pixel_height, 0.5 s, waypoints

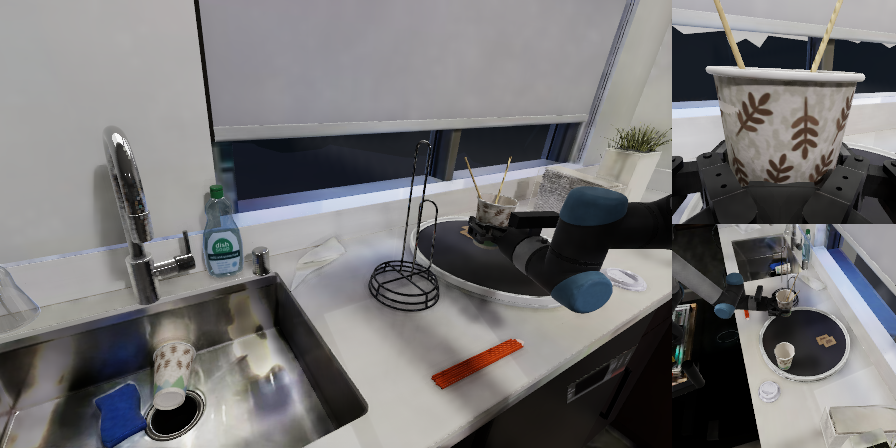R 374 301 714, -12 1 99, 99 0 12, 67. Camera 457, 1 41 91, 100 -3 0

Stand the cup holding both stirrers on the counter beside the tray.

R495211187500500501499
